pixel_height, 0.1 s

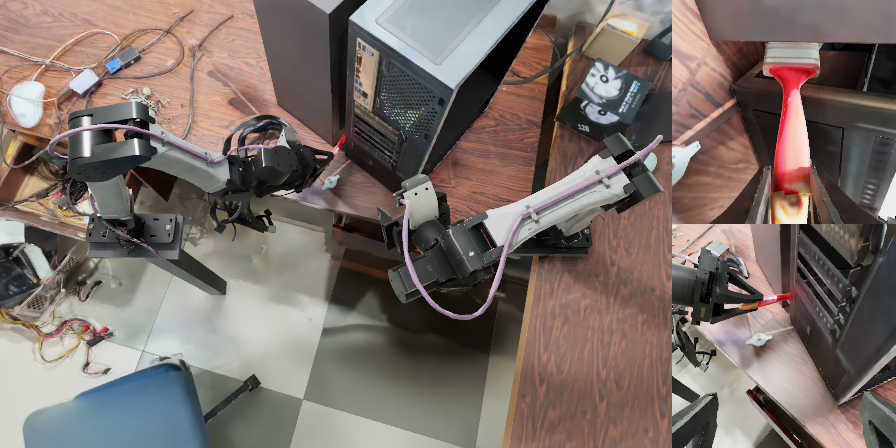R 115 757 281, -38 51 77, 90 0 44, 74. L -27 891 439, 73 45 52, 38 -89 24, 19. Camera 979, -1 95 30, 100 1 0

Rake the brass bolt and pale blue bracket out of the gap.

R400204222500500500501 L327157087499499500481
